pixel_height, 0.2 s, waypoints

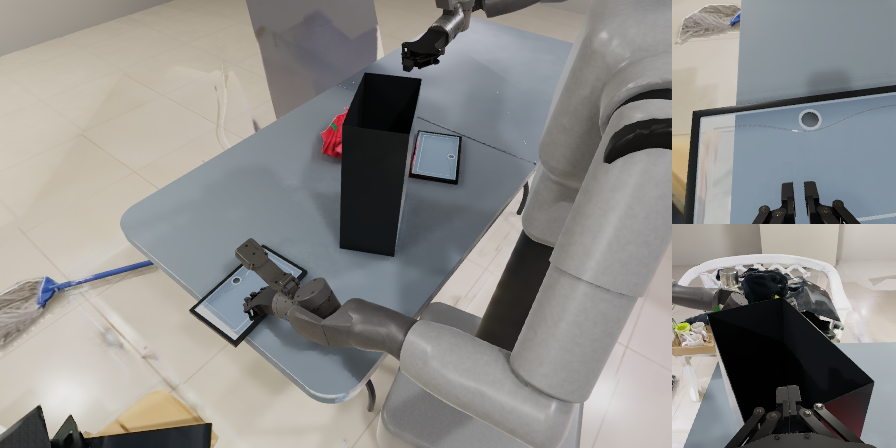R 147 414 860, -58 14 -80, -81 1 58, 0. L -179 746 508, -60 62 50, 64 0 77, 9. Camera 770, 0 72 70, 100 0 0

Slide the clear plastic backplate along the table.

R407067356501500500500 L245292039500501501542
